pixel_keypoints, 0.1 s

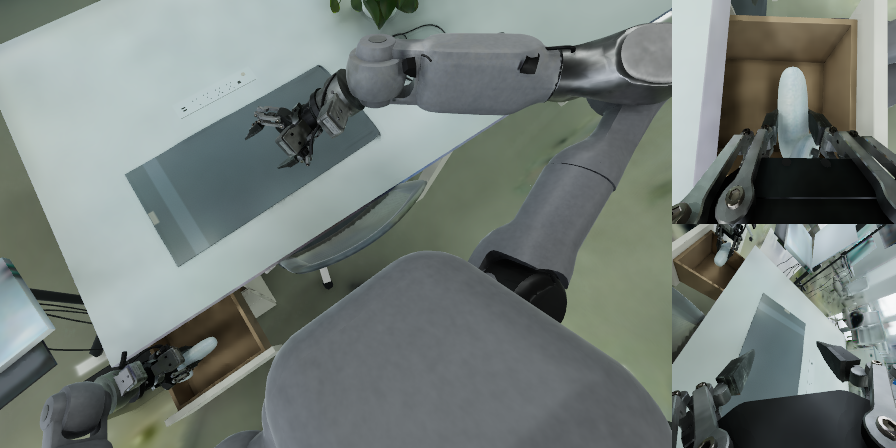R -153 -150 705, -73 30 62, -65 -57 -50, 88. L -376 349 897, 36 0 93, 59 77 -23, 38. Camera 915, 0 -31 -95

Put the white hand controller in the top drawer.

R466354500448420502407365498 L334715552371694550368685540
